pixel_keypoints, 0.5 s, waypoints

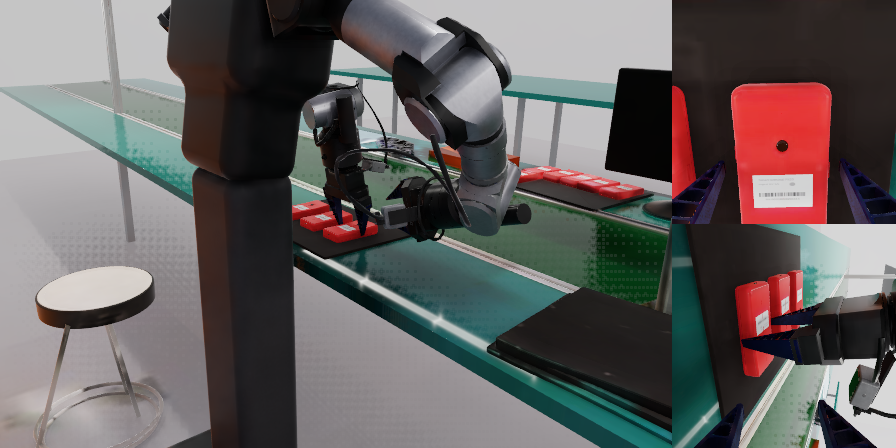R 116 -27 1250, -55 8 83, -21 -98 -4, 50. L 36 6 1391, 18 88 43, 59 25 -77, 80. Camera 474, 0 -95 -32

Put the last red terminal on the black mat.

R595470500559508500552454500 L506380481530462479502447484
